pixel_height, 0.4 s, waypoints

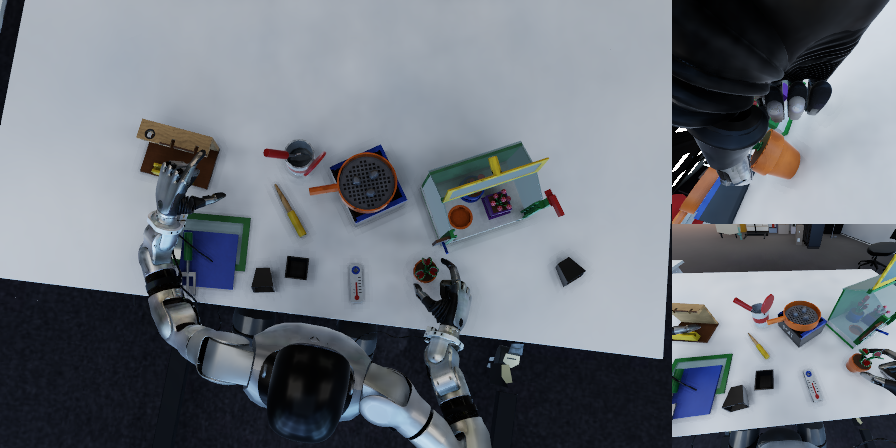R 186 1412 104, -58 48 66, -73 5 -68, 61, tips -17 -59 137, -18 -135 132, 0 -81 80, 14 -82 76, 29 -85 72. L -233 1314 290, 86 16 49, -18 -80 57, 88, tips -18 36 135, -21 148 127, -1 80 80, 14 84 74, 31 84 74. Camera 1461, 0 99 15, 100 0 0

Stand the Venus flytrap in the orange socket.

R427275029498500499501t500500500i500500500 L211172147
